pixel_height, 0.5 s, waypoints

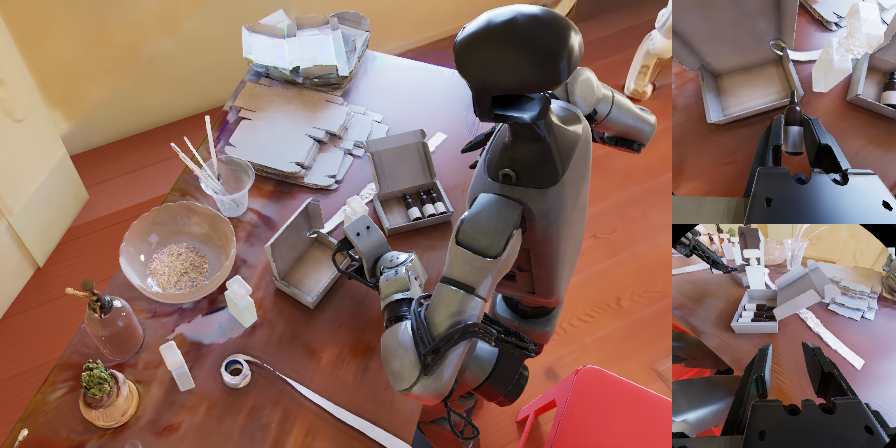R 257 951 845, -89 38 -26, -28 1 96, 33. L 38 954 606, -35 73 58, 81 -7 58, 20. Camera 1005, 0 81 59, 100 0 0

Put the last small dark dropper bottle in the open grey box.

R470158054500500500499 L392249058504527500494
